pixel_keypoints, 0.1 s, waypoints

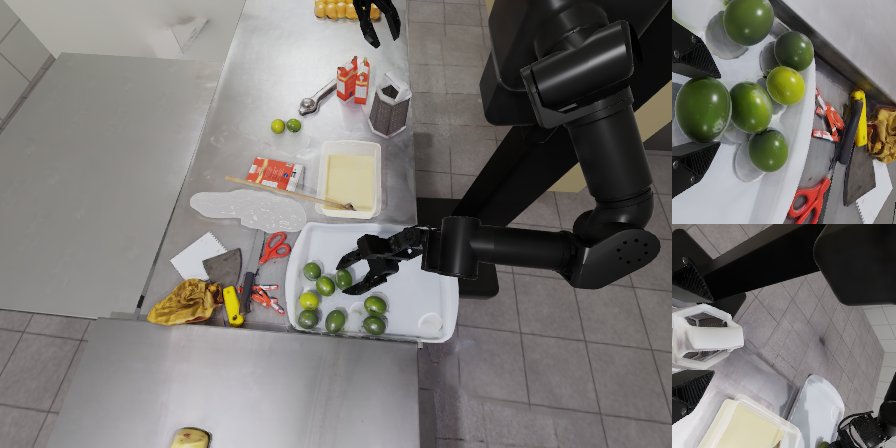R 148 -532 905, 42 86 28, -85 48 -22, 62. L 21 150 842, -67 47 57, -25 -87 43, 59. Camera 857, -1 -44 -90

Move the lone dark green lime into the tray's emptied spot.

R534162500563219502538236499 L542558507505567503511601511
